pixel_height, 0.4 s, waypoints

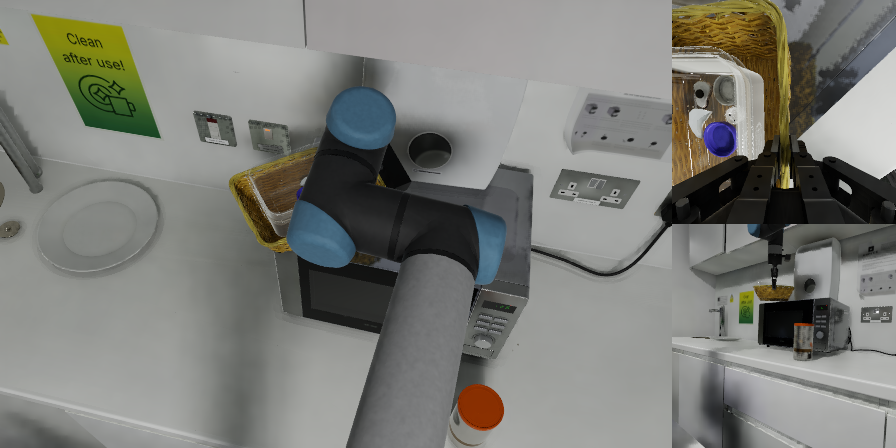R -8 677 533, -13 96 25, 44 28 -85, 7. Camera 1025, 0 79 61, 100 0 0

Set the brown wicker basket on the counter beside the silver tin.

R331219350499500499493
